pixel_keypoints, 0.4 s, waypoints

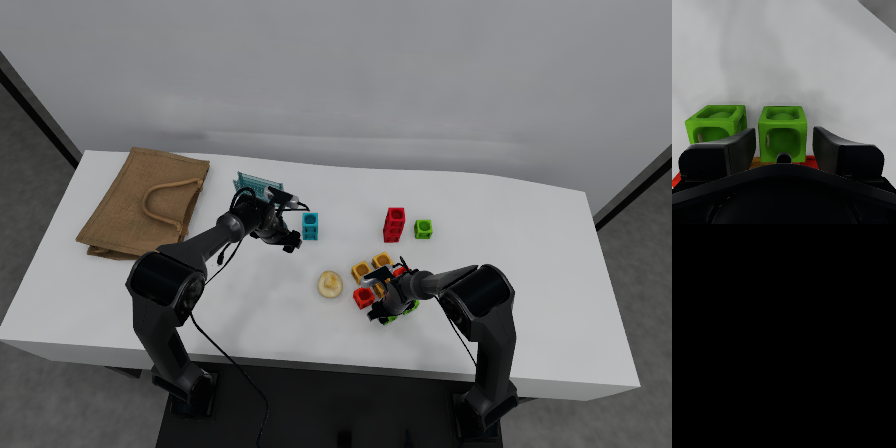R 139 229 1086, -6 44 90, -88 40 -25, 53. L -143 40 1046, 9 28 95, -91 -38 19, 66. Camera 1101, 2 -50 -86

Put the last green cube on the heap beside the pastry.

R575578480582590483549612480 L433504500428513501460534499
